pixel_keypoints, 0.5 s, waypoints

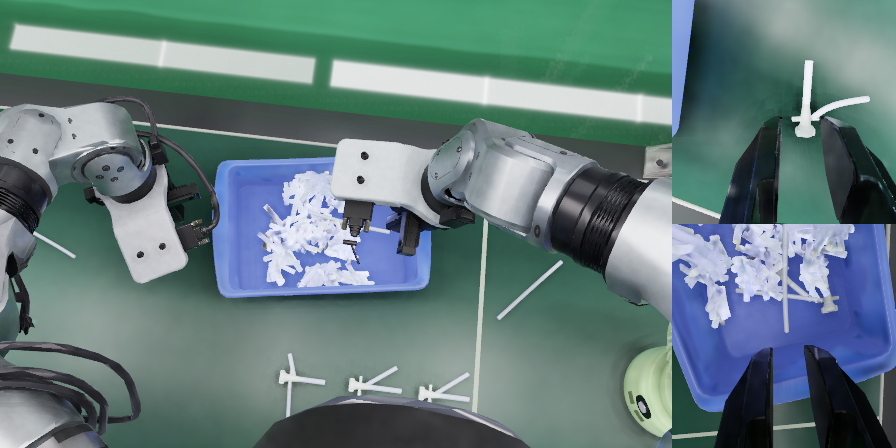R 58 -9 624, -30 19 93, 19 -95 25, 16. L -179 -2 688, 5 37 93, -94 34 -9, 21. Camera 686, 0 -25 -97

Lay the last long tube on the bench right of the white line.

R621439500557516499564456501 L236375399265480415311455416
